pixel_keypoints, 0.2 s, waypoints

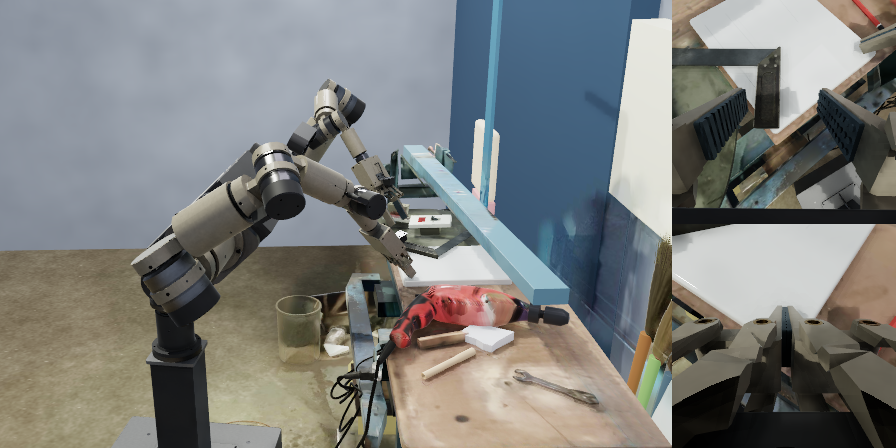R 183 118 1859, 52 59 62, 59 28 -76, 0. L 166 -13 2010, 50 86 -7, -59 28 -76, 57. Base. Camera 782, 0 -94 -34

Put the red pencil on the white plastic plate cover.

R550530500571569500576573500 L538436500553500498569486501 B500500500
